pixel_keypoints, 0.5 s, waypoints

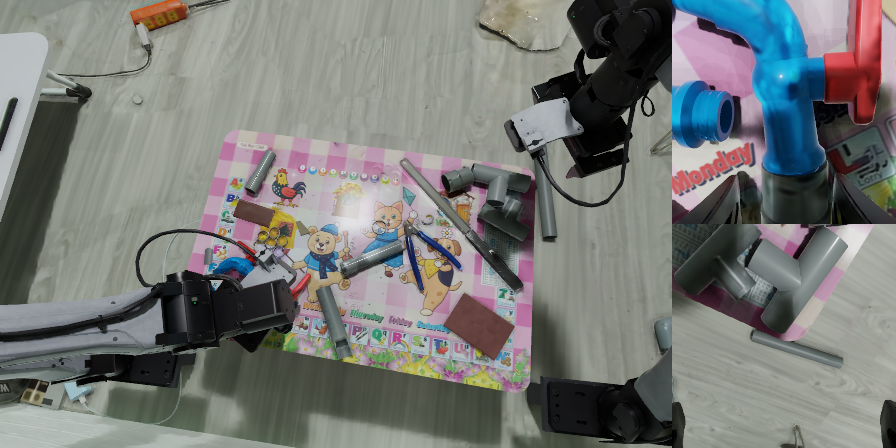R 328 -118 615, 5 29 96, -32 -90 29, 97. L -130 146 700, 15 15 98, 79 57 -21, 46. Camera 726, -5 -29 -96

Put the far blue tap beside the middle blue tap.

R767311500741435499702331501 L358600354427631373361575388
